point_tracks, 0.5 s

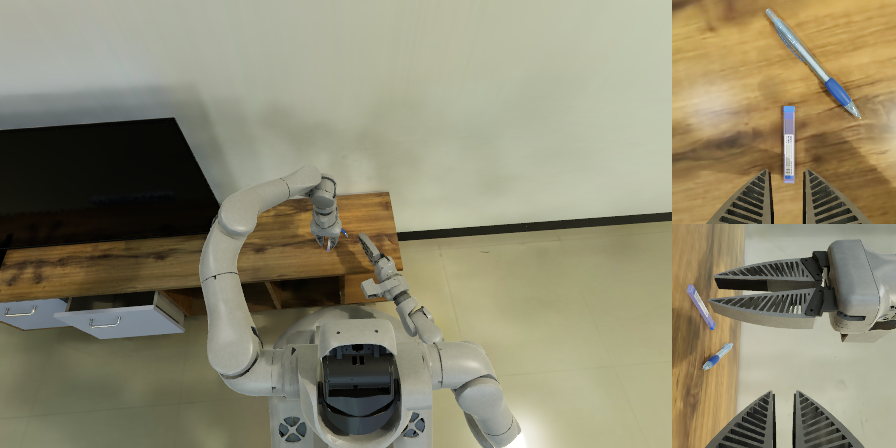R 92 50 1325, -47 -75 46, -1 -52 -85, 15. L -31 72 1387, 2 51 86, 99 10 -8, 27. Camera 1264, -2 -52 -86
0: (380.3, 265.9, 1.269)
1: (362.2, 240.7, 1.340)
2: (362.7, 235.7, 1.310)
10: (326.4, 227.3, 1.284)
11: (334.0, 244.4, 1.386)
12: (321.3, 243.1, 1.389)

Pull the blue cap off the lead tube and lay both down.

0: (379.6, 266.0, 1.269)
1: (361.3, 240.9, 1.340)
2: (361.8, 235.9, 1.310)
10: (326.4, 227.3, 1.284)
11: (334.0, 244.5, 1.386)
12: (321.3, 243.1, 1.389)
